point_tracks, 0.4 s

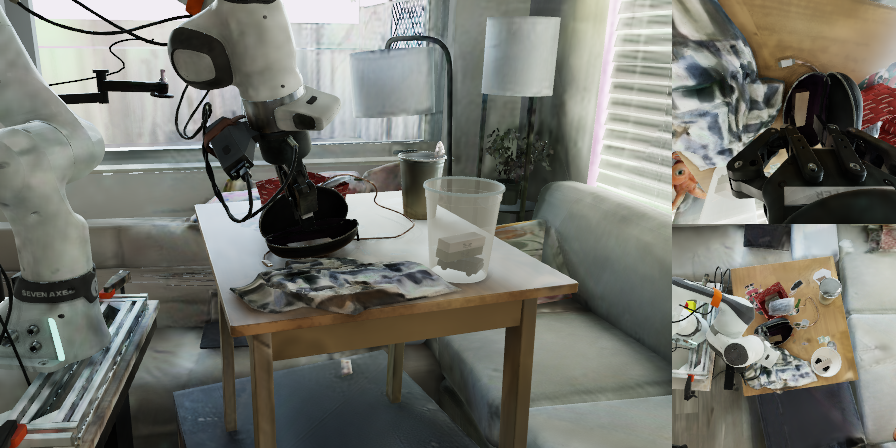R -51 -12 933, 17 80 58, -37 -49 79, 32. Camera 327, 0 -96 -29
0: (286.7, 149.7, 0.864)
1: (308.9, 224.5, 0.912)
2: (298.1, 208.6, 0.953)

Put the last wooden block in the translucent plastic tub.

0: (285.1, 154.8, 0.869)
1: (307.5, 228.7, 0.918)
2: (296.6, 212.7, 0.959)
